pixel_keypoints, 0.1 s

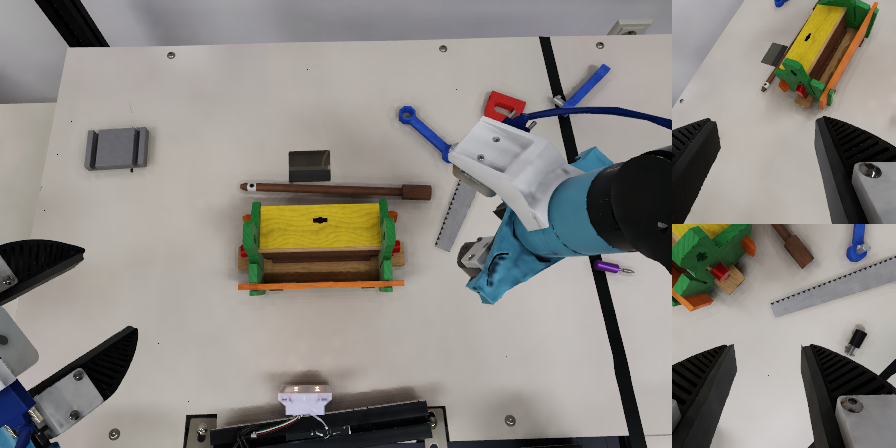R 161 9 488, -13 10 99, 68 -71 16, 46. L -203 64 395, 45 -36 81, 53 84 8, 66. Camera 619, 0 -34 -94

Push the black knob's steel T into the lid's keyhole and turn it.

R739469534649529526696469526 L117754500287673500234553501
